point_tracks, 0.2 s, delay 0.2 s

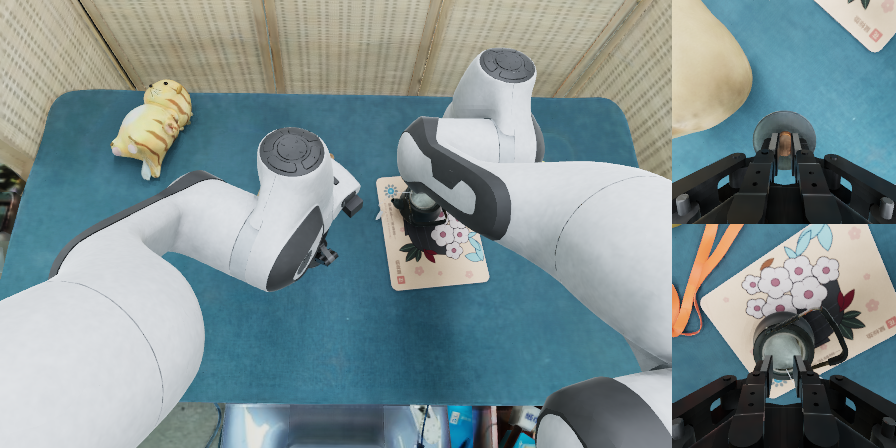R 198 -83 838, -5 36 93, -44 83 -34, 20. L -48 42 759, -1 37 93, 69 68 -26, 11. Camera 879, 1 -37 -93
0: (456.0, 150.1, 0.726)
1: (440.8, 173.7, 0.845)
2: (433.5, 190.0, 0.832)
10: (304.6, 222.7, 0.648)
11: (314.6, 253.9, 0.755)
12: (303.1, 241.9, 0.763)

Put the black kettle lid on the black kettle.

0: (483.5, 154.6, 0.696)
1: (468.8, 166.2, 0.824)
2: (451.2, 208.4, 0.791)
10: (338.8, 208.7, 0.661)
11: (341.7, 239.6, 0.770)
12: (334.0, 232.0, 0.775)
